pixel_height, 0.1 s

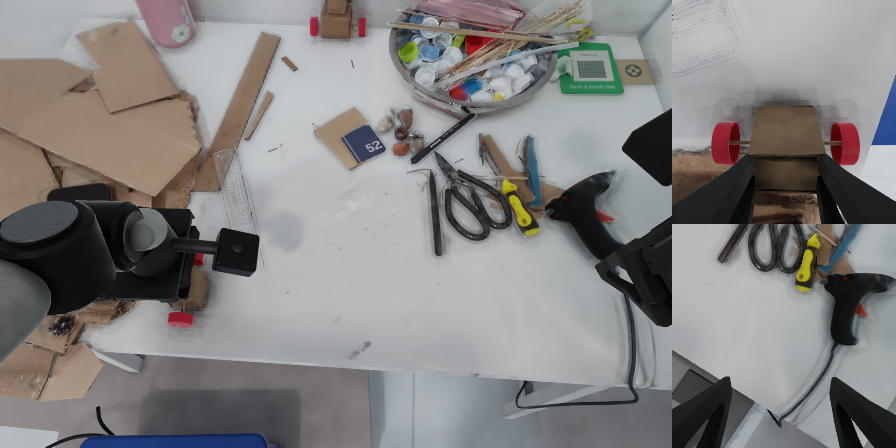R 256 386 170, -13 90 41, 86 -10 49, 61. L -205 523 203, -1 100 2, -3 2 -100, 35. Camera 575, -3 88 47, 100 3 0

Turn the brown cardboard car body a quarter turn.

R577234146505501507491 L185286046499501499499
